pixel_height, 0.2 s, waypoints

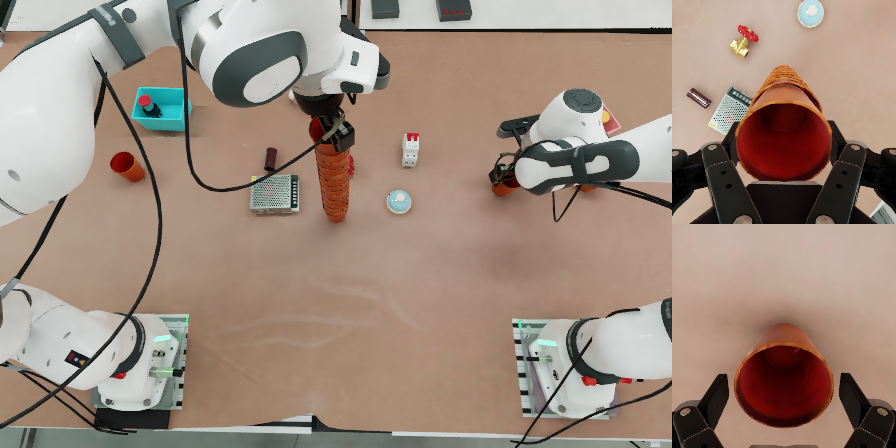R 460 999 462, 0 100 0, 98 0 21, 88. L -21 629 388, 9 99 5, 57 -1 -82, 67. Camera 1061, -1 95 32, 100 1 0

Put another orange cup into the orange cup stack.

R510180061500500500501 L333135425496497506460
